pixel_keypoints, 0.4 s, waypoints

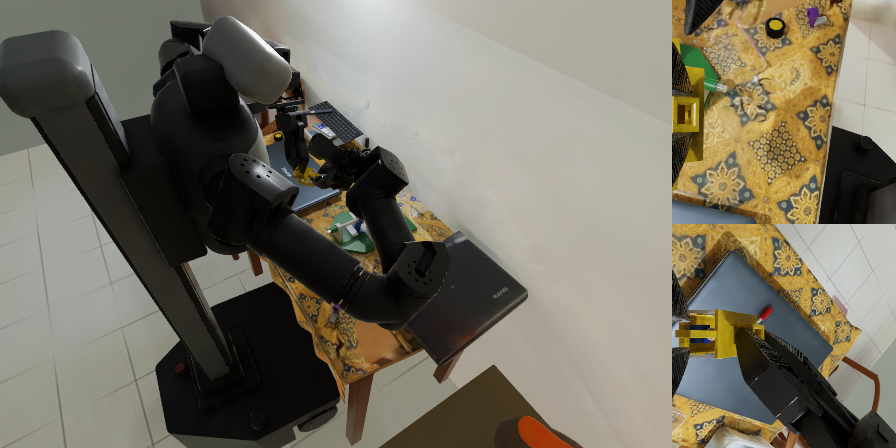R -48 -136 1094, -47 -5 88, 43 -88 18, 17. L -108 -162 1135, 13 94 32, -65 -16 74, 24. Camera 959, 0 -67 -74

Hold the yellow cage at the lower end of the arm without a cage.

R500425515478436514483423513 L457357500461418492466419508
